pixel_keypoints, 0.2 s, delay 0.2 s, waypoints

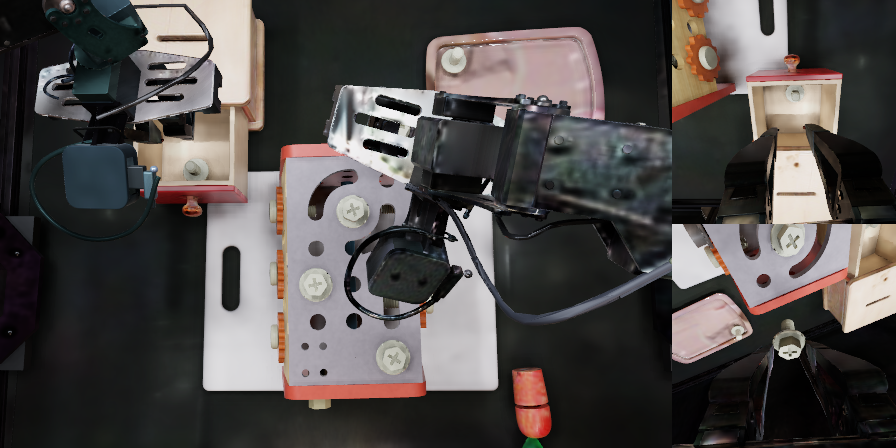R 53 -83 474, -18 -24 95, -95 -22 -24, 30. L -165 -90 559, 8 30 95, -100 2 7, 22. Camera 698, -1 -12 -99

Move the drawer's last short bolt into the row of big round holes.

R588396485570389485546386507 L294262560318364544354364549
